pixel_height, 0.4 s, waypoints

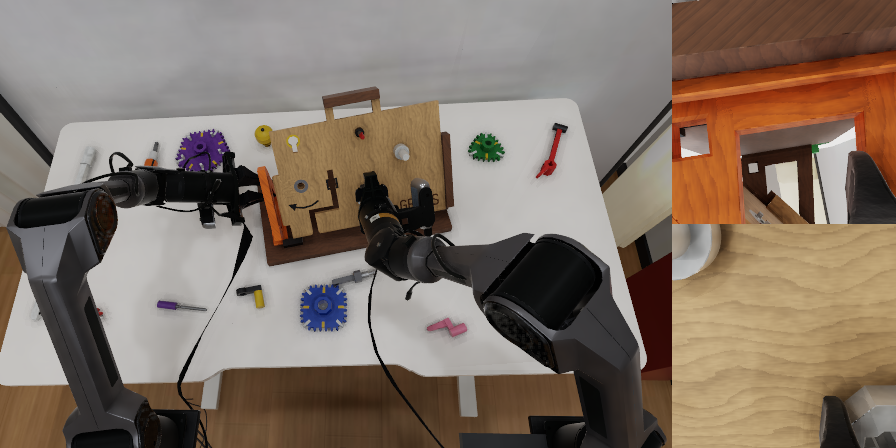R 16 756 395, -14 64 75, 12 77 -63, 34. L -187 798 442, 79 57 24, -19 -15 97, 23. Camera 873, -5 91 41, 100 6 0

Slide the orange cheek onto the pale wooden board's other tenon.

R369198117500500500466 L271189075499500499477
